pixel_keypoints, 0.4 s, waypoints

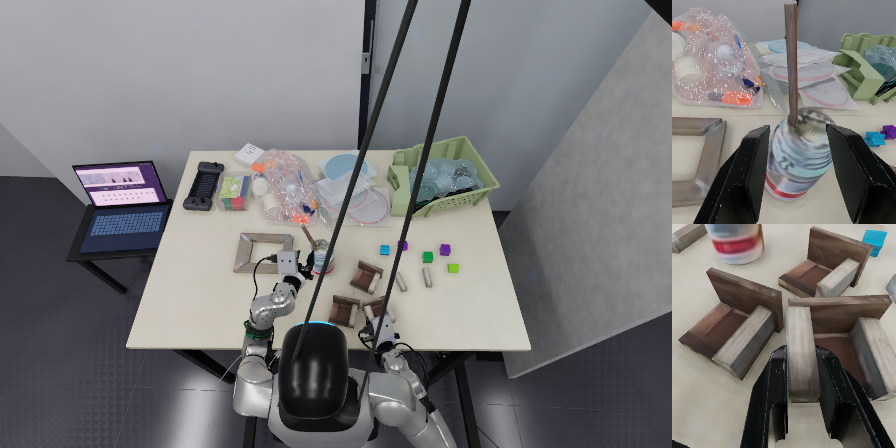R 102 273 998, -27 -50 82, 95 -25 16, 17. L -86 83 971, 25 -64 73, 95 2 -31, 37. Camera 1034, -1 -55 -84

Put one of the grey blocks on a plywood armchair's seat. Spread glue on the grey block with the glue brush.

R551692517533644518539641515 L455593500480545498459543501
